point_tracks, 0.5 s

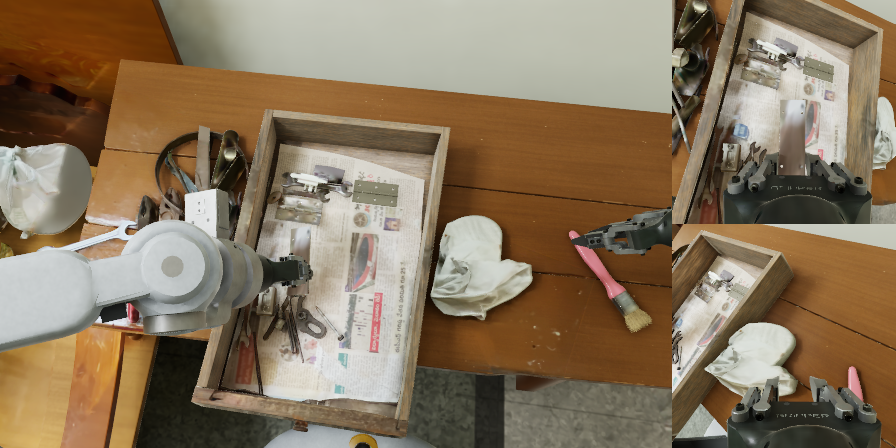R 356 18 857, -49 9 86, 82 -27 50, 36. L -53 70 847, 35 8 93, 93 -14 -34, 32. Camera 951, 0 -36 -93
0: (668.9, 229.3, 0.753)
1: (574.5, 242.1, 0.843)
2: (598.7, 231.1, 0.871)
10: (258.2, 273.8, 0.735)
11: (315.6, 271.8, 0.838)
12: (281.9, 275.8, 0.856)

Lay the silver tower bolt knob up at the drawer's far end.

0: (643.2, 218.7, 0.760)
1: (543.5, 225.0, 0.829)
2: (562.6, 218.2, 0.867)
10: (255.6, 261.8, 0.745)
11: (318.9, 255.9, 0.839)
12: (307.5, 257.8, 0.850)
